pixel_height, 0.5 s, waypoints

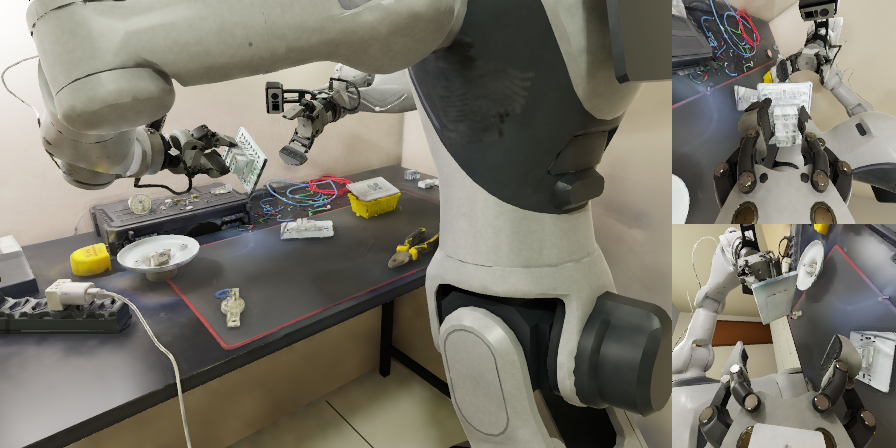R -104 214 969, -56 33 -76, -6 90 44, 108. L -203 213 882, 63 19 76, 43 -89 -14, 33. Camera 420, 0 38 93, 100 0 0

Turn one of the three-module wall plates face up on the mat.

R265141215460517498499 L210146217496466461478
